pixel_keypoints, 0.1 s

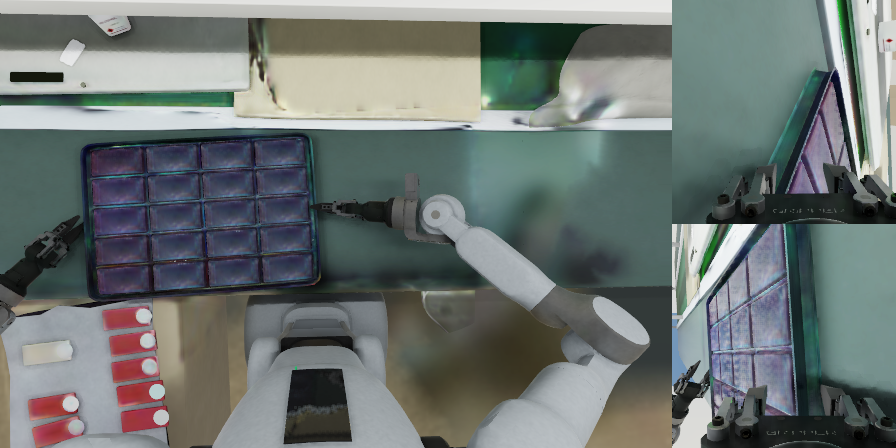R -42 -40 917, -93 -8 37, 37 6 93, 47. L -605 -3 883, 47 -74 47, 28 -38 -88, 42. Camera 950, 5 -3 -100

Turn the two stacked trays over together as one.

R529481509477474506489480512 L202560501240491498249507505
